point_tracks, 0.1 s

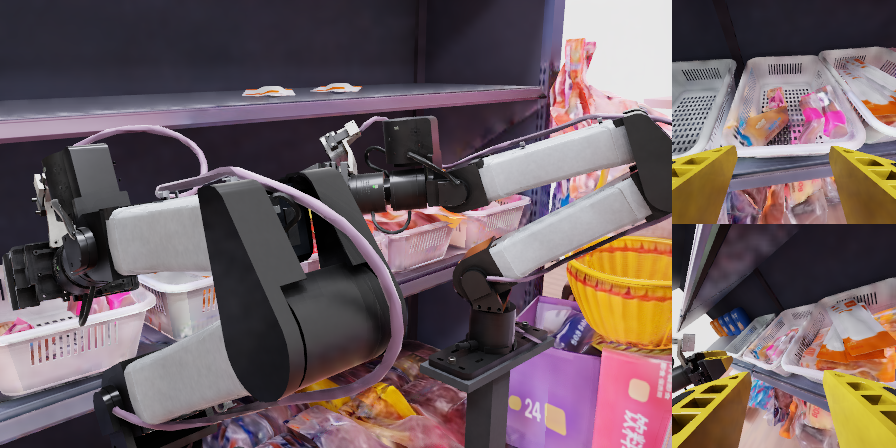R -61 -34 943, -99 8 14, 16 28 95, 57. L -314 62 763, -53 19 83, 82 -14 56, 76. Camera 412, 0 -97 -25
0: (376.7, 192.9, 0.925)
1: (287.1, 191.3, 0.906)
2: (299.1, 208.2, 0.979)
10: (87.8, 262.5, 0.664)
11: (107.1, 269.6, 0.790)
12: (20.5, 285.1, 0.737)

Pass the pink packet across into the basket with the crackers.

0: (376.7, 192.9, 0.925)
1: (287.0, 191.3, 0.906)
2: (299.1, 208.3, 0.980)
10: (91.8, 250.0, 0.649)
11: (111.9, 263.0, 0.775)
12: (23.8, 278.9, 0.721)
